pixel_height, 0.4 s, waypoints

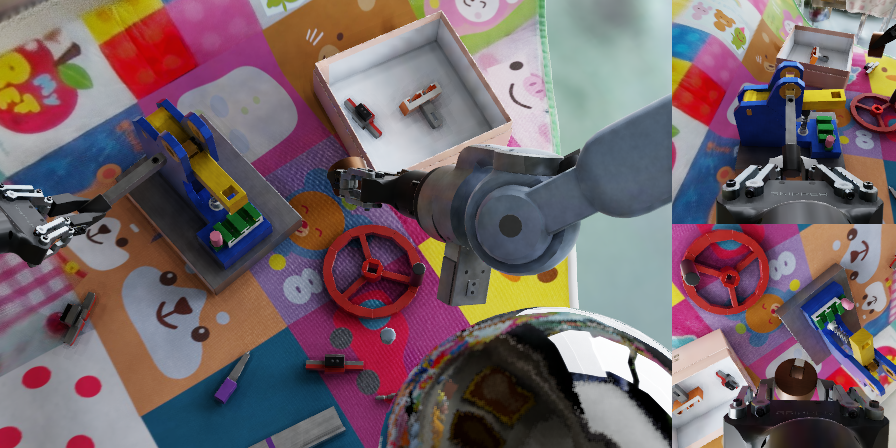R 16 931 448, -48 72 49, -87 -45 -19, 45. L -269 933 409, 52 71 48, 67 0 -74, 20. Camera 1113, 0 92 39, 100 0 0

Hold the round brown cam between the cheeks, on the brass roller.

R308159206534464502455 L092210180500500500480
